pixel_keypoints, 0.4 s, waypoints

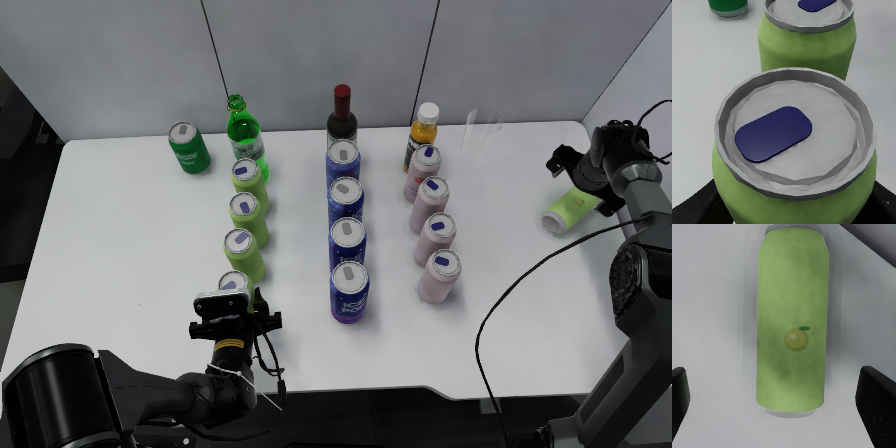R 457 -67 884, 23 21 95, 63 71 -31, 88. L -167 128 812, -10 -49 87, 99 -10 6, 57. Camera 870, 0 -46 -89

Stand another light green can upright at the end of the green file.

R753429522712437520759497513 L400678496423596491387602492
